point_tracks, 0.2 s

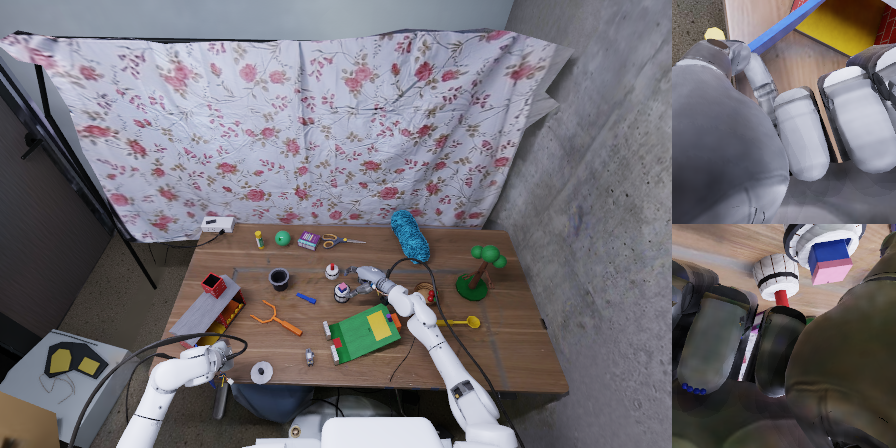R 52 243 1325, -52 55 65, 2 77 -64, 80, tips -68 -123 231, -67 -218 231, -26 -143 131, -7 -150 124, 12 -154 121. L -417 469 1083, -79 37 48, 41 -25 87, 0, tips -46 161 219, -48 166 221, -20 146 129, -1 149 124, 18 153 119. Camera 1251, 0 -66 -75
0: (367.2, 272.1, 1.247)
1: (348.7, 275.2, 1.357)
2: (349.8, 297.9, 1.293)
3: (-0.068, -0.123, 0.231)
4: (-0.067, -0.218, 0.231)
5: (-0.026, -0.143, 0.131)
6: (-0.007, -0.150, 0.124)
7: (0.012, -0.154, 0.121)
10: (229.1, 364.7, 1.025)
11: (207.3, 369.2, 1.092)
12: (202.6, 373.1, 1.074)
13: (-0.046, 0.161, 0.219)
14: (-0.048, 0.166, 0.221)
15: (-0.020, 0.146, 0.129)
16: (-0.001, 0.149, 0.124)
17: (0.018, 0.153, 0.119)

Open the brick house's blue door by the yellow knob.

0: (367.1, 272.1, 1.247)
1: (348.7, 274.9, 1.358)
2: (349.8, 298.1, 1.293)
3: (-0.068, -0.124, 0.231)
5: (-0.026, -0.142, 0.131)
10: (226.8, 368.1, 1.022)
11: (205.0, 372.7, 1.089)
12: (200.2, 376.6, 1.071)
